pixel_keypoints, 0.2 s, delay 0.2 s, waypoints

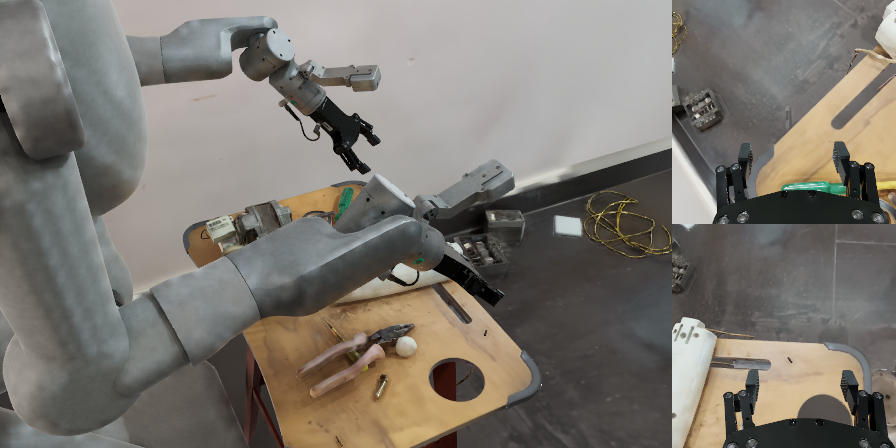R 195 74 946, 61 31 72, 49 57 -66, 69. L 57 -130 1248, 69 59 43, -27 75 -60, 68. Camera 795, 0 -79 -62

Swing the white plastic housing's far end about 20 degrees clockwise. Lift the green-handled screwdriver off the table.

R562526525586542524620604526 L487326504514423508537378496
